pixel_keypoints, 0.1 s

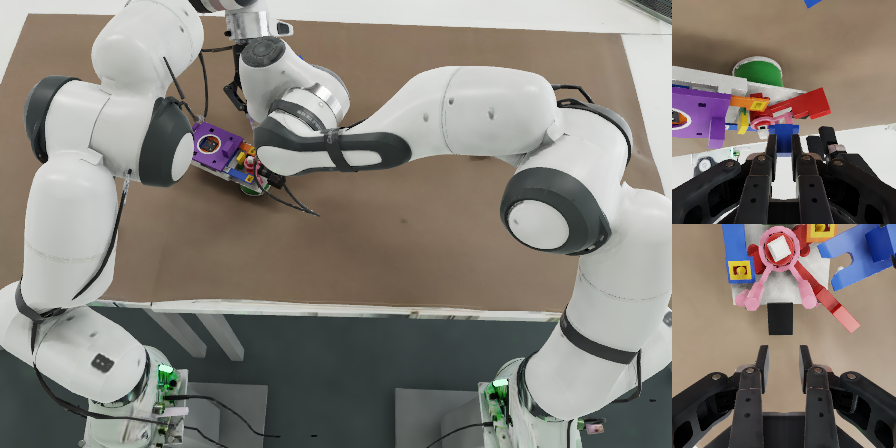R -108 -109 1089, 0 44 90, 46 -80 39, 29. L -160 -209 1097, 7 94 33, 99 -2 -13, 16. Camera 1031, 2 -44 -90

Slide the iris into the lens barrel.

R438373506437439504450409507 L422266501427355502417354500
